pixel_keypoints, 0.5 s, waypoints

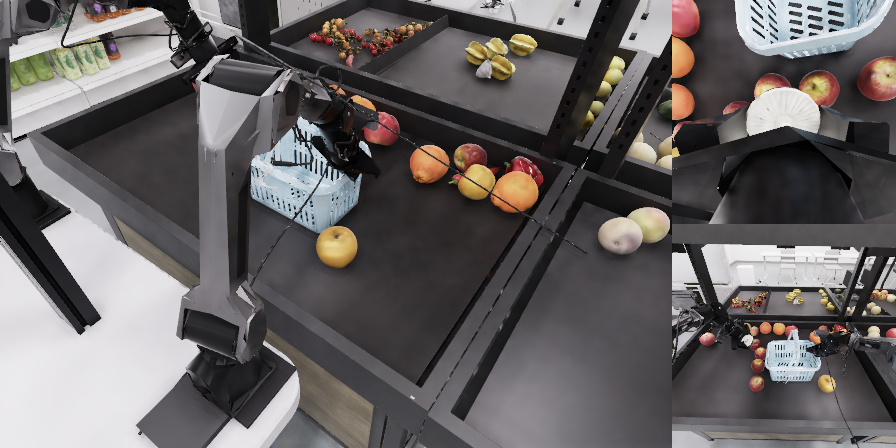R 31 -106 899, 19 36 91, -81 -47 36, 15. L -250 -321 1005, 43 66 61, -62 71 -33, 67. Camera 700, 0 -71 -70

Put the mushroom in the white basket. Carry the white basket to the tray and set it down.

R504383507531440497499415515 L362224496388303502402286489
